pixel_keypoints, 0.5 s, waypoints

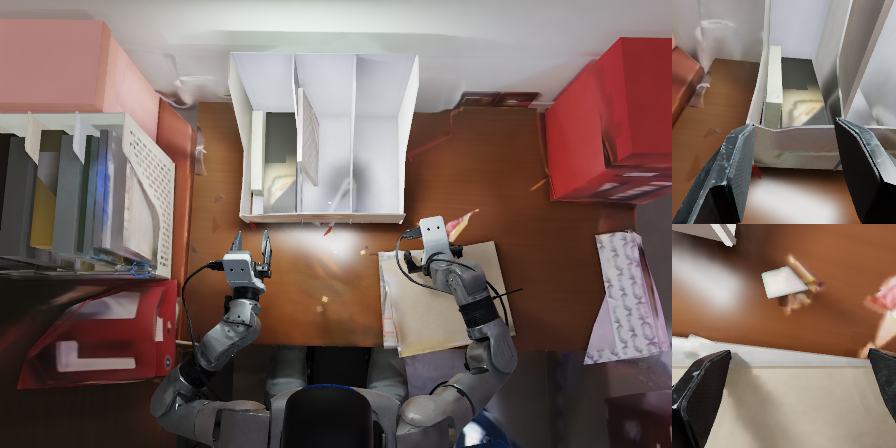R 197 56 1165, -5 -22 97, 98 -18 1, 82. L -160 24 1037, 4 -90 43, 99 -1 -11, 45. Camera 1176, 0 -19 -98

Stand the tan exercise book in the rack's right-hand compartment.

R605569504569551504615538504 L411608501435518500399519500
